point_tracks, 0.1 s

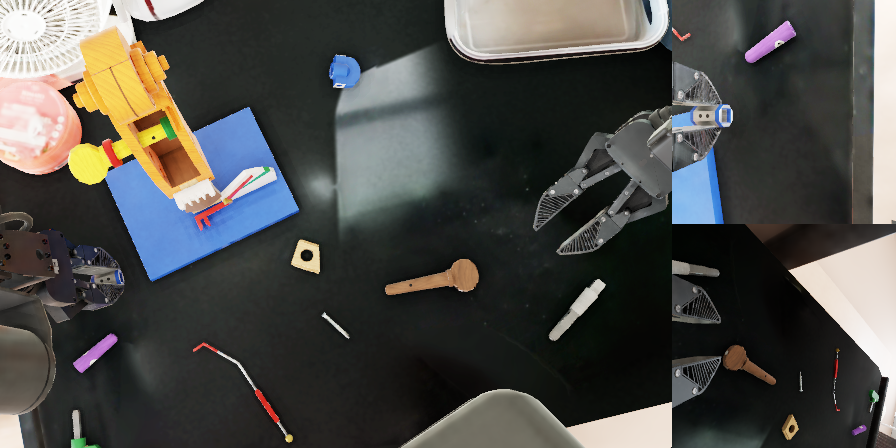R 236 5 824, -55 60 58, -68 -73 12, 32. L -266 65 878, 26 12 96, -26 -95 18, 20. Camera 928, 0 -18 -98
0: (638.0, 156.0, 0.755)
1: (569.1, 245.4, 0.822)
2: (535.5, 211.0, 0.827)
10: (42.3, 274.2, 0.763)
11: (103.7, 263.3, 0.882)
12: (110.6, 296.1, 0.875)

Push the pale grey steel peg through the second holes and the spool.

0: (654.1, 169.0, 0.757)
1: (587.4, 255.1, 0.830)
2: (553.1, 221.0, 0.836)
10: (42.3, 274.5, 0.763)
11: (105.4, 271.5, 0.880)
12: (108.9, 288.0, 0.877)
